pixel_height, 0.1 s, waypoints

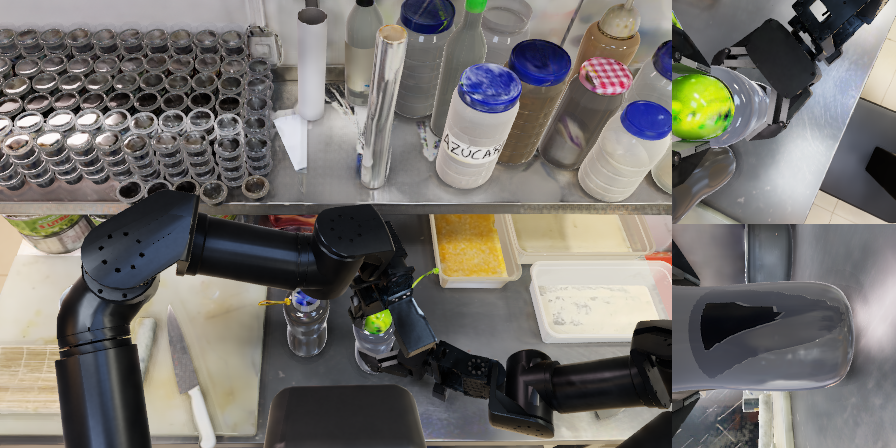R 68 929 368, -84 23 48, -50 0 -87, 82. L 72 830 364, 0 100 1, -92 0 -38, 56. Camera 1053, 0 83 56, 100 0 0

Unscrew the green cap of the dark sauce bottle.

R371333125500500500485 L377314224500442500487
